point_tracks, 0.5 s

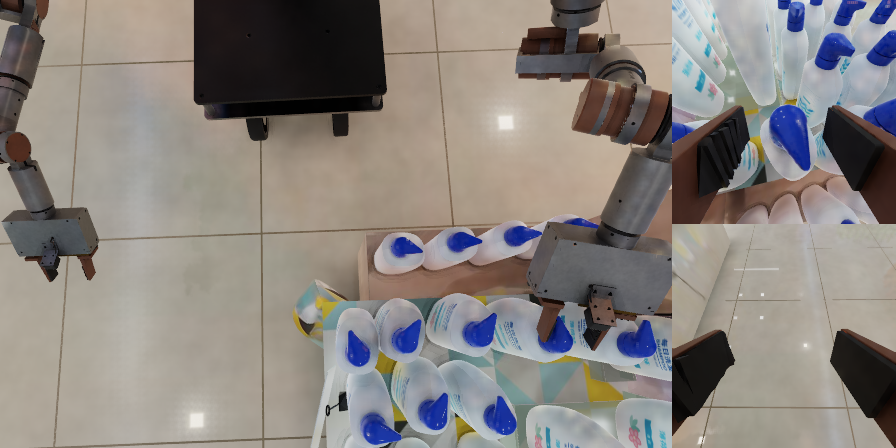R -559 102 952, 3 84 54, -100 4 0, 72. L 307 143 596, -13 87 48, -99 -16 3, 55. Base. Camera 861, 0 -19 -98
0: (49.3, 224.9, 0.887)
1: (92.6, 271.7, 0.953)
2: (48.9, 273.5, 0.952)
10: (606.4, 256.5, 0.538)
11: (540.3, 327.5, 0.597)
12: (596.9, 337.0, 0.595)
base: (0.000, 0.000, 0.000)

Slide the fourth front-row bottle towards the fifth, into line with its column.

0: (49.3, 224.9, 0.887)
1: (92.7, 271.7, 0.953)
2: (49.0, 273.5, 0.952)
10: (599.2, 264.0, 0.550)
11: (534.6, 332.8, 0.609)
12: (590.9, 342.3, 0.607)
